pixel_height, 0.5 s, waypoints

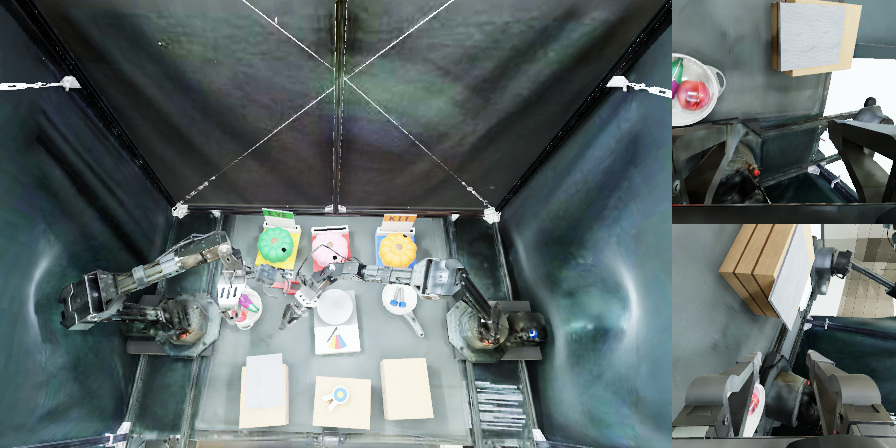R -137 1104 212, -68 40 -62, -25 -92 -32, 42. L -257 974 224, 2 87 -50, 8 -50 -86, 65. Camera 1244, 1 90 44, 100 -1 0

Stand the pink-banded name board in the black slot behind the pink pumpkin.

R273341133483509512501 L235309274500500498499
